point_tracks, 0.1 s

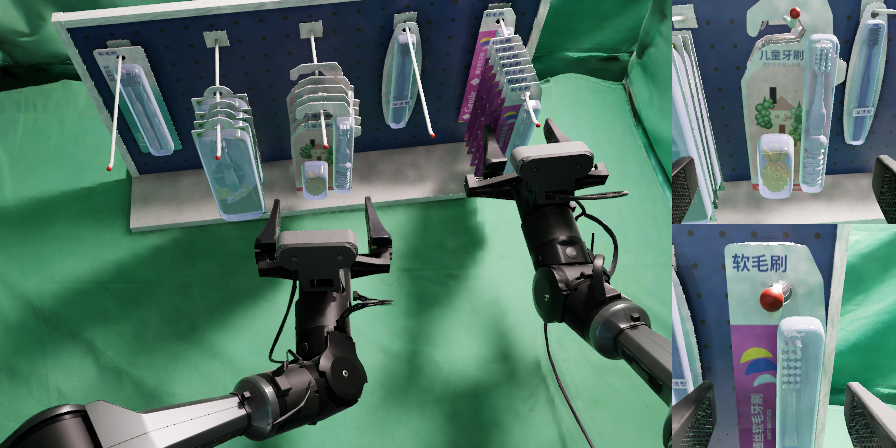R 223 -110 825, -11 -82 56, 99 -11 3, 68. L -15 -15 792, -3 -83 55, 100 -3 1, 98. Camera 908, -2 -49 -87
0: (546.6, 214.0, 0.758)
1: (483.4, 137.6, 0.824)
2: (554.8, 129.9, 0.827)
10: (325.2, 303.1, 0.725)
11: (373.5, 209.4, 0.792)
12: (272.2, 212.4, 0.791)

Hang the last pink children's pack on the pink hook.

0: (552.6, 235.8, 0.746)
1: (486.9, 156.7, 0.812)
2: (561.2, 148.6, 0.815)
10: (325.2, 303.2, 0.725)
11: (373.7, 209.4, 0.792)
12: (271.9, 212.4, 0.791)
